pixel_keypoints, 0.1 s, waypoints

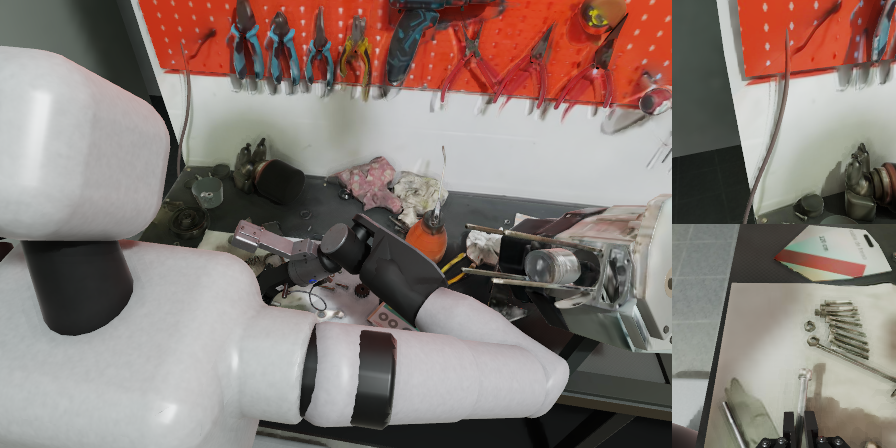R -174 139 873, -74 39 54, 13 -71 69, 7. L -455 -141 903, 40 -45 80, 91 32 -28, 70. Camera 769, 0 -69 -72

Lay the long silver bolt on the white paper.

R448580508406616510409603504
